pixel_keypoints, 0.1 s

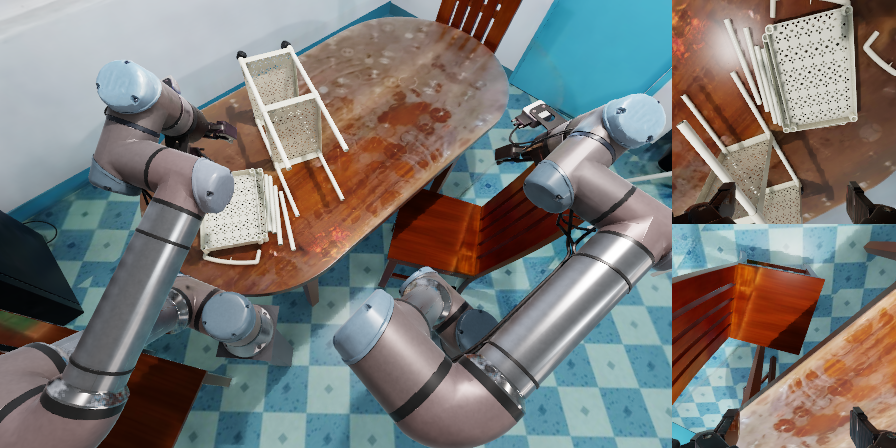R 435 -153 768, 1 -2 100, -100 -6 1, 88. L -299 -207 773, 3 -3 100, -100 -3 3, 88. Camera 1021, 2 -46 -89

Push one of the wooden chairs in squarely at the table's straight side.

R720386506708408506664399505
